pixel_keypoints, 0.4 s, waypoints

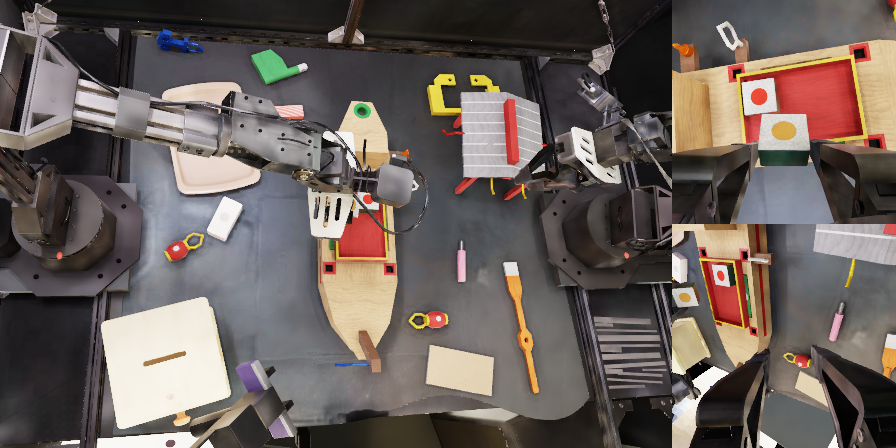R 291 -65 754, -67 21 71, 74 18 65, 32. L 12 -34 779, 25 21 95, -11 97 -19, 35. Camera 861, 18 -31 -93

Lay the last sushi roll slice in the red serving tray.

R773400500681430499700443503 L508463509528508508528489501
